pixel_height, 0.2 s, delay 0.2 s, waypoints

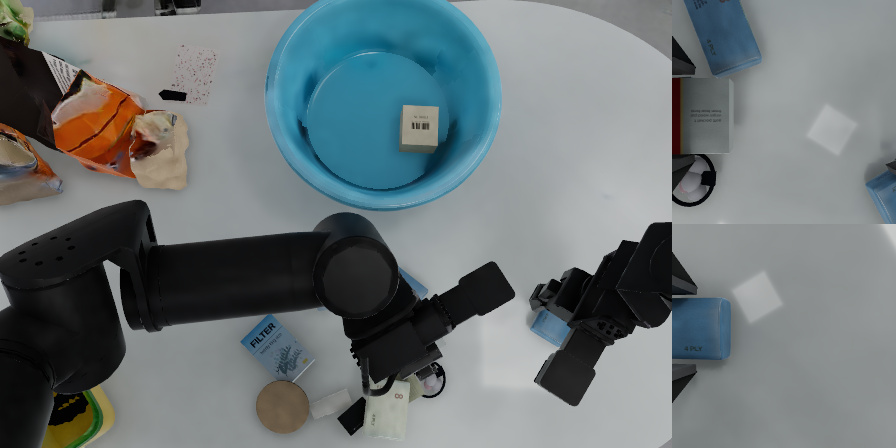R 307 825 131, 1 100 4, -84 -1 54, 54. L 97 810 94, 15 98 9, 48 0 -88, 58. Camera 848, 0 95 30, 100 0 0

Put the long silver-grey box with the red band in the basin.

R565313040499499500505 L410341037499501500490
